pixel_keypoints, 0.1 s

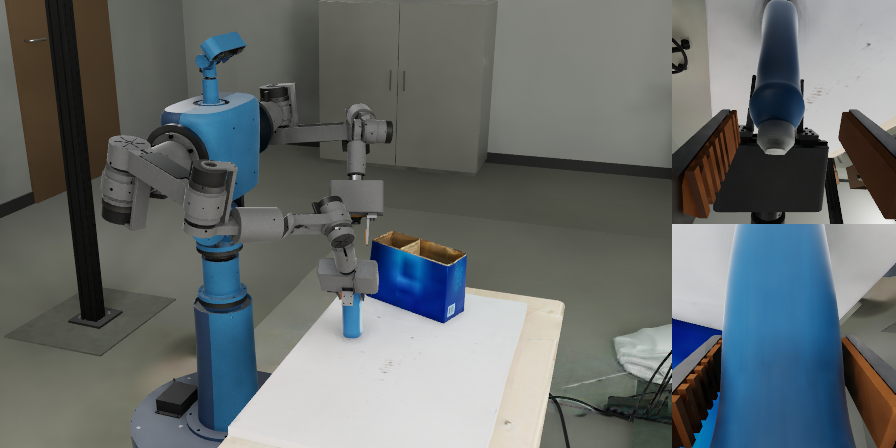R 38 175 1852, 9 50 86, -99 -5 13, 48. L 50 40 1902, -1 97 -23, 100 1 -2, 46. Camera 908, 0 -94 -34

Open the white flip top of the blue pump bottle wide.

R511575501526609501504607500 L519456500530524499507524500
